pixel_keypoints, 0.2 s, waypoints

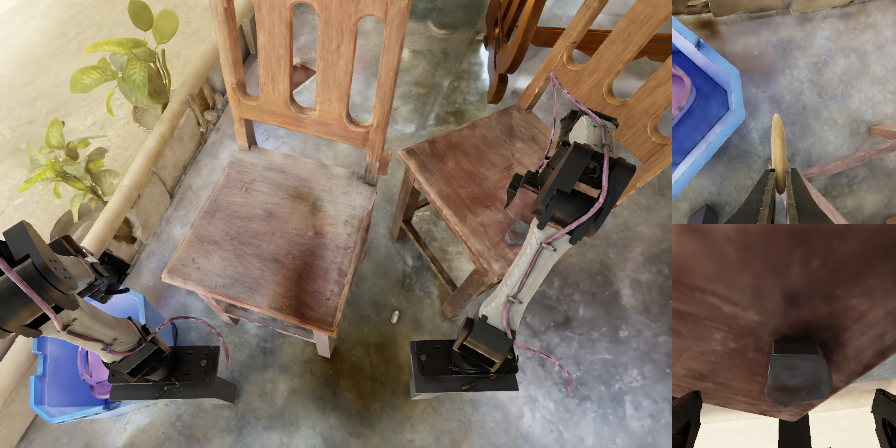R 456 -24 936, -18 69 70, 84 48 -25, 89. L -530 122 948, -22 3 97, 51 -85 15, 5. Camera 1367, 0 -47 -88

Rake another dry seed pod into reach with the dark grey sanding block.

R718432509667474505713508503 L258588515282583513279594514
